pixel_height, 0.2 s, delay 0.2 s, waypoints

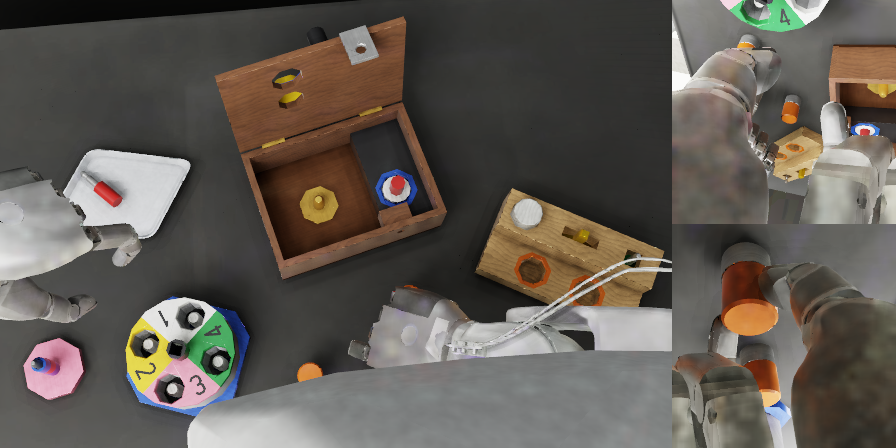R 64 861 83, 0 100 1, 78 1 -63, 24, tips -46 -82 195, -45 -113 195, -22 -77 97, -3 -81 92, 17 -86 82. L -215 689 143, 14 99 -9, 56 0 83, 35, tips -45 80 196, -43 123 196, -17 81 98, 1 83 91, 21 85 83. Camera 899, 0 96 27, 100 0 0

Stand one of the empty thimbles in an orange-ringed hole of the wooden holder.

R395363058499500500476r500500500 L099279210500500500503t500501500i500499500m500500500
